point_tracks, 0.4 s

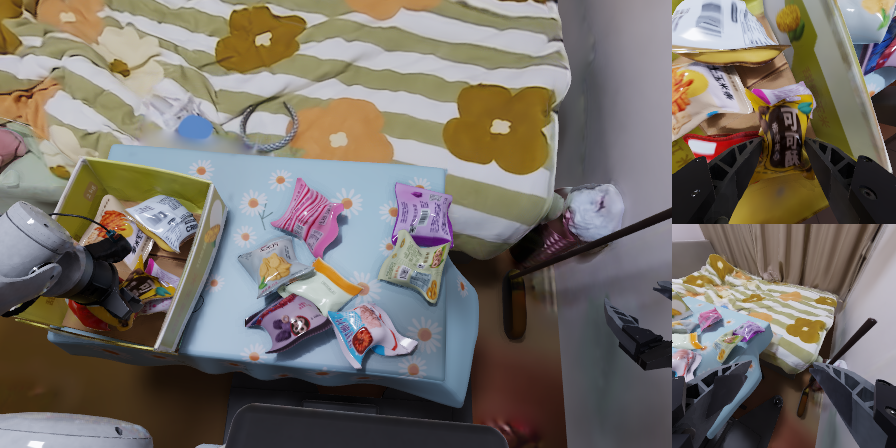R 427 108 659, -27 -52 81, 94 -31 11, 79. L -352 121 785, 10 35 93, 76 58 -30, 46. Camera 881, 0 -35 -94
0: (716.1, 364.8, 0.562)
1: (606.5, 311.6, 0.653)
2: (667.2, 288.4, 0.665)
10: (83.9, 278.7, 0.673)
11: (139.4, 308.0, 0.775)
12: (115.0, 283.4, 0.795)

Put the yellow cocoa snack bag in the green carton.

10: (86.1, 280.0, 0.679)
11: (140.2, 308.2, 0.782)
12: (117.2, 285.2, 0.800)
